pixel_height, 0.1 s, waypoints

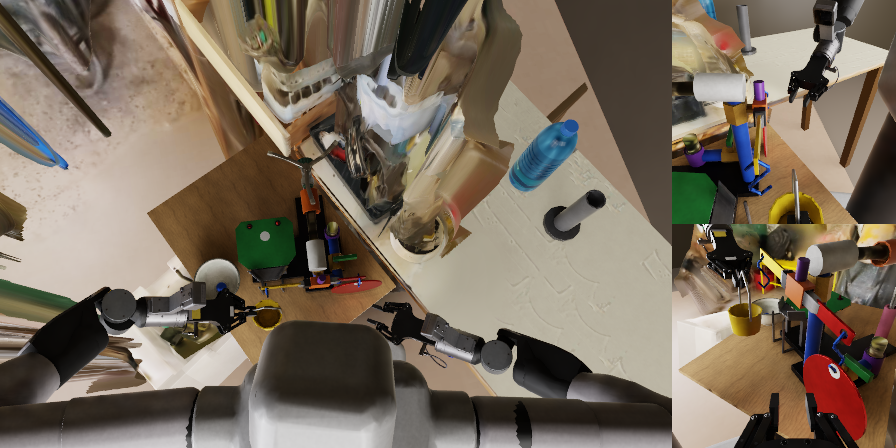R 102 1153 154, -90 26 35, 37 0 93, 24. L -159 1117 157, 87 49 7, 10 -4 -99, 4. Camera 1223, 1 95 30, 100 -1 0

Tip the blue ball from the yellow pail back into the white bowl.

R376315071500500500499 L256312100498498499496
